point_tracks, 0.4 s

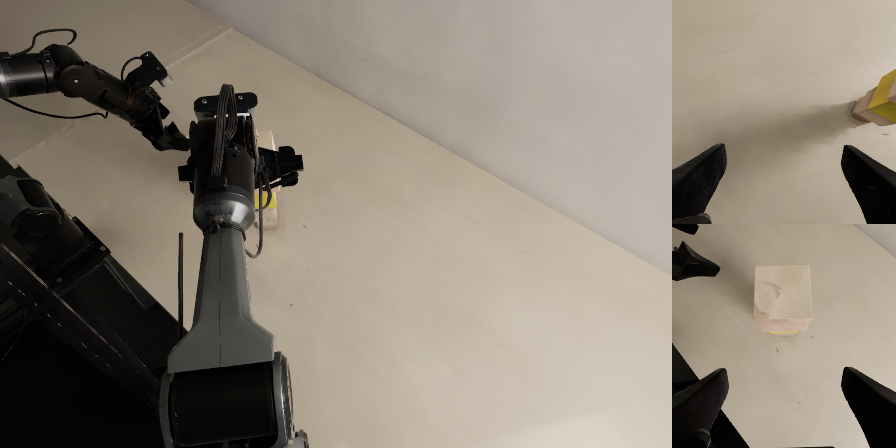R -132 -72 715, -8 5 100, 99 -10 8, 100. L -311 -184 914, 43 22 88, 58 67 -45, 99. Camera 837, 0 -57 -82
0: (237.1, 161.0, 0.596)
1: (207.0, 179.3, 0.710)
2: (287.7, 171.8, 0.720)
10: (121.8, 99.3, 0.809)
11: (187.0, 146.4, 0.887)
12: (160.2, 110.1, 0.941)

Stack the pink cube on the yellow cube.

0: (238.0, 164.8, 0.597)
1: (207.9, 184.6, 0.712)
2: (288.4, 177.2, 0.721)
10: (121.8, 99.4, 0.809)
11: (187.0, 146.5, 0.887)
12: (160.2, 110.1, 0.941)
